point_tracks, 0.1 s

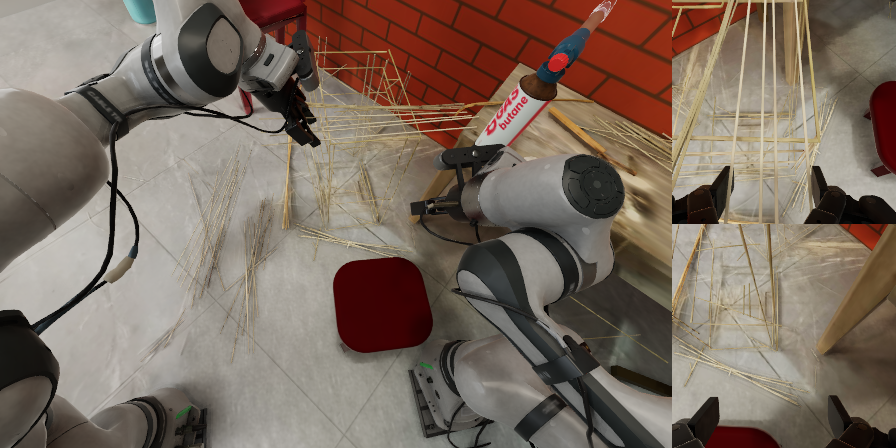R 224 -40 638, -13 -1 99, 98 -12 13, 89. L -51 -209 633, 47 32 82, 15 89 -43, 68. Camera 919, 8 -45 -89
0: (464.6, 202.7, 0.519)
1: (411.2, 209.1, 0.631)
2: (456.1, 203.6, 0.645)
10: (280.5, 94.7, 0.534)
11: (316.1, 146.8, 0.614)
12: (311.6, 118.0, 0.652)

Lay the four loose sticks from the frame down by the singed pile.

10: (280.4, 94.7, 0.534)
11: (314.9, 139.6, 0.623)
12: (312.6, 124.5, 0.643)
